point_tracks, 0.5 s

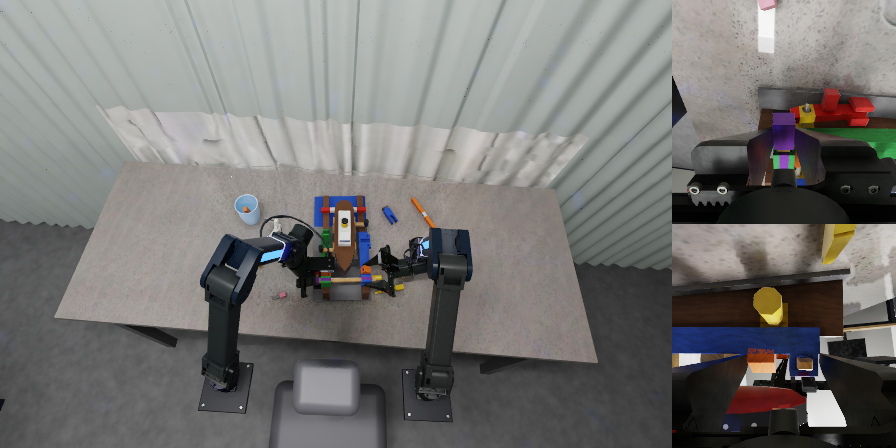R 100 163 1161, -92 22 32, 1 83 -56, 69. L -72 179 1147, 34 53 78, -3 -82 57, 20. Camera 1173, 0 -47 -88
0: (403.8, 267.9, 1.122)
1: (366.4, 262.6, 1.185)
2: (368.0, 287.7, 1.136)
10: (297.4, 263.9, 1.053)
11: (313.5, 274.8, 1.158)
12: (313.4, 286.3, 1.135)

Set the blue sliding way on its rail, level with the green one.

0: (403.8, 267.9, 1.122)
1: (366.4, 262.4, 1.186)
2: (368.0, 287.8, 1.135)
10: (300.7, 263.7, 1.053)
11: (316.6, 275.0, 1.157)
12: (316.6, 285.6, 1.136)
